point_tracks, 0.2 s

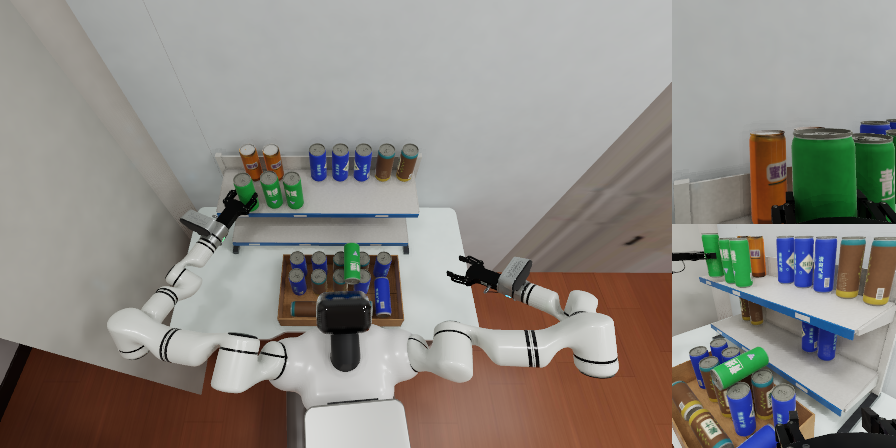R 373 131 1076, -64 -24 73, 67 -63 38, 62. L -291 -98 1129, 42 -77 49, 91 36 -22, 56. Camera 1319, 0 -51 -86
0: (495.3, 280.9, 0.989)
1: (450.0, 276.0, 1.061)
2: (464.4, 257.8, 1.092)
10: (224.4, 222.1, 1.070)
11: (255.9, 197.7, 1.121)
12: (235.7, 189.7, 1.137)

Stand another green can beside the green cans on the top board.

0: (495.4, 280.9, 0.989)
1: (450.0, 276.0, 1.061)
2: (464.5, 257.8, 1.092)
10: (225.0, 220.0, 1.074)
11: (251.1, 193.2, 1.126)
12: (241.7, 189.3, 1.134)
